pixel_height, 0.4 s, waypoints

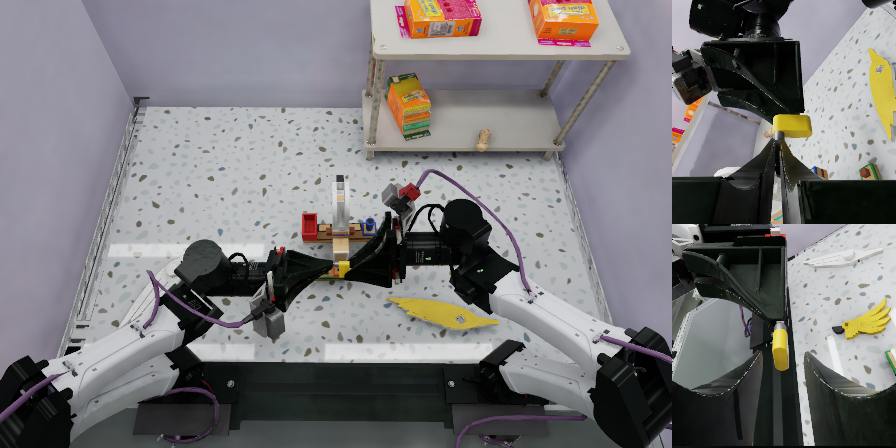R 31 725 325, -100 7 2, 5 53 85, 33. L -15 714 320, 100 -6 -3, 4 86 -51, 6. Camera 961, 0 87 49, 100 -1 0

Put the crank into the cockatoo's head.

R351264246503500502501 L325267248500500500494
